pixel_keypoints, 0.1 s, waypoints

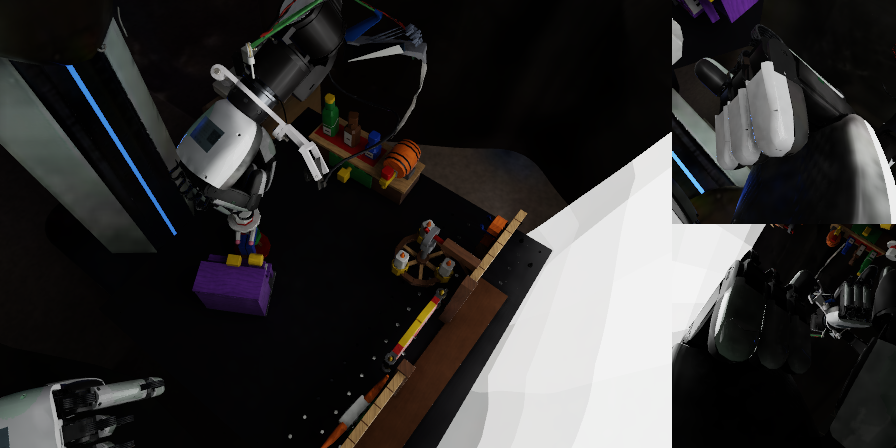R -200 158 429, 24 -45 86, -93 16 34, 52, tips 37 110 72, 39 34 78, 24 75 5, 40 72 -8, 55 71 -20. L -126 -39 623, -13 35 93, -74 59 -33, 35, tips 17 -103 81, 17 -41 83, 14 -73 18, 31 -74 7, 48 -74 -3. Camera 665, 0 -48 -88

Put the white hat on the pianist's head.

R179899502320748498256753504t500500500i500501500 L474280496451400479477358495t500501500i500499500m500500500
